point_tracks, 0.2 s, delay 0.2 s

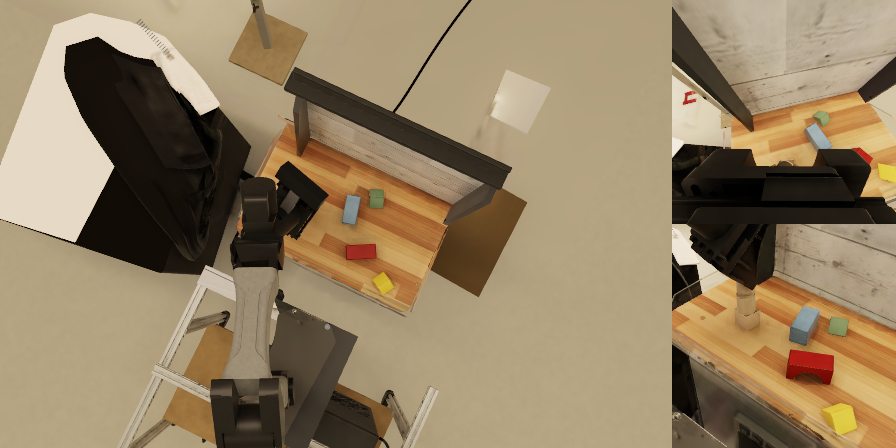R -67 -37 1178, 45 -47 76, 76 64 -6, 25. Camera 1251, 0 -10 -100
0: (268.1, 234.9, 1.087)
1: (292.6, 197.8, 1.180)
2: (310.1, 212.6, 1.177)

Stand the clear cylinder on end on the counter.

0: (303.7, 243.8, 1.055)
1: (331.1, 209.1, 1.147)
2: (339.2, 215.9, 1.146)
